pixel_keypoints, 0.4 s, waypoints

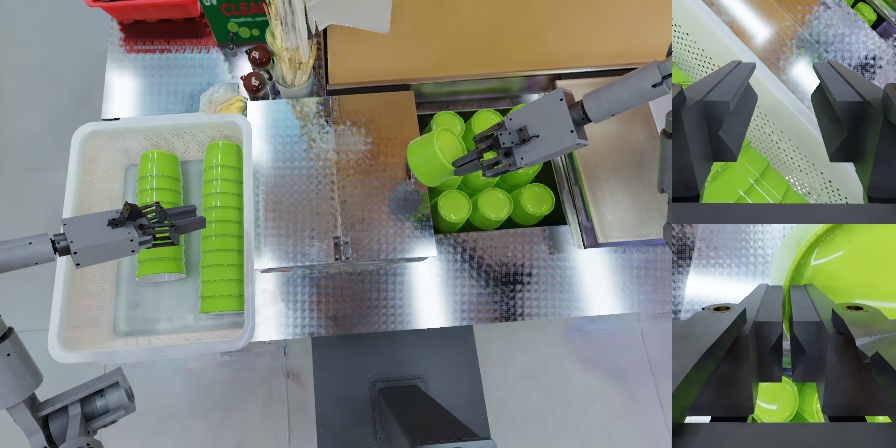R 244 -110 711, -56 25 79, -18 -97 18, 3. L -278 -13 719, 75 -22 62, 63 52 -58, 30. Camera 950, 0 -25 -97

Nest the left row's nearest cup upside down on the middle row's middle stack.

R730342518678395534675384533 L247566477322531493308528502
